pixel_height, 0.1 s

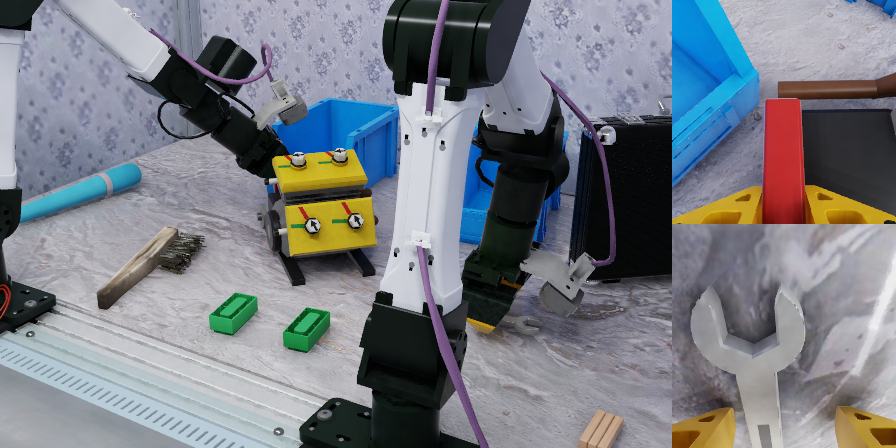R 181 500 893, -12 99 7, -44 1 -90, 45. L -73 427 1214, 73 65 20, 26 0 -97, 16. Camera 513, 0 39 92, 100 1 0

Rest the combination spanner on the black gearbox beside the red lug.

R489304030499500501501 L291171086500500500484
